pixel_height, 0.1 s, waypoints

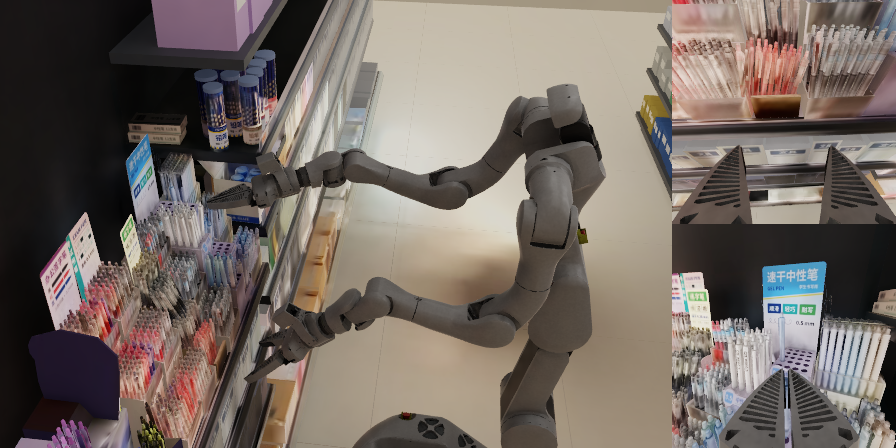R -332 1079 1674, -96 21 -20, -21 -2 98, 4. L -204 1361 1367, -75 65 14, 19 1 98, 119. Base. Camera 1385, 0 56 83, 100 0 0

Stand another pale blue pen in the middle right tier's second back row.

R213207296500500499496 L256361024500500500499 B499499500
